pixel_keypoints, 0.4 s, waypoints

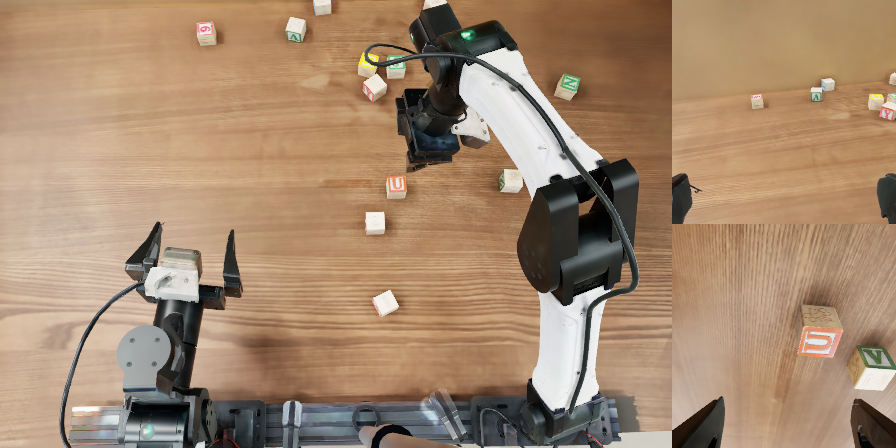R 112 -116 878, -24 36 90, 16 93 -32, 61. L -188 15 753, 9 -92 38, 99 11 4, 94. Camera 902, 0 -31 -95

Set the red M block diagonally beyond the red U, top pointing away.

R590277536579297537608357541 L342650500403525500317510500
